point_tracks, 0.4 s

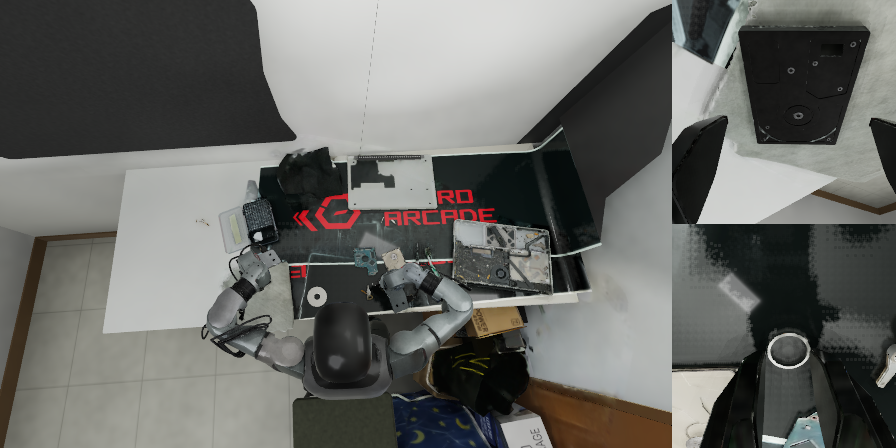R 167 204 1071, 1 30 96, -95 31 -8, 22. L -268 176 1040, -16 41 90, 58 77 -25, 80. Camera 1096, -1 -31 -95
0: (391.9, 280.9, 0.957)
1: (392.3, 283.4, 1.073)
2: (380.4, 287.6, 1.070)
10: (250.2, 267.6, 0.932)
11: (261.1, 291.4, 1.027)
12: (245.1, 266.0, 1.053)

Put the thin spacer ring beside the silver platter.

0: (391.7, 279.3, 0.935)
1: (391.5, 283.0, 1.051)
2: (381.3, 286.6, 1.048)
10: (250.1, 267.6, 0.933)
11: (261.1, 291.3, 1.027)
12: (245.0, 265.9, 1.053)
